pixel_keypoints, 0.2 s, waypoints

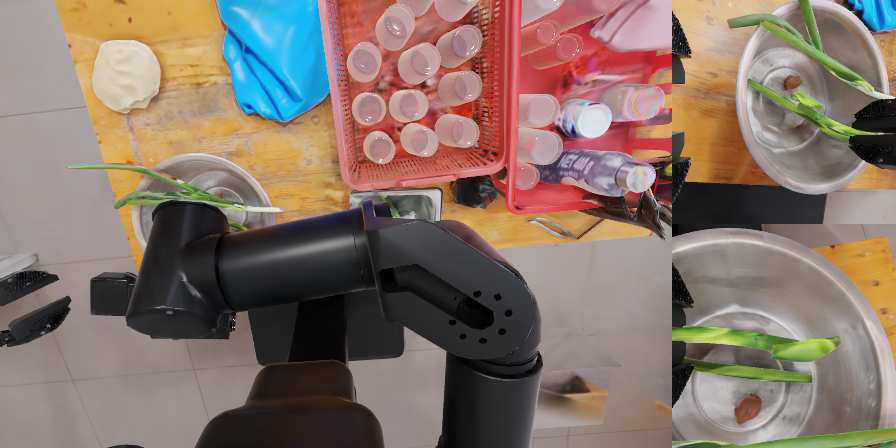R -220 58 636, -22 -20 96, 11 -98 -18, 9. L -472 113 583, 59 -40 69, 26 91 31, 32. Camera 738, -1 31 -95

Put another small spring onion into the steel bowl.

R377560584385541569386525572 L135667500231621502213578499
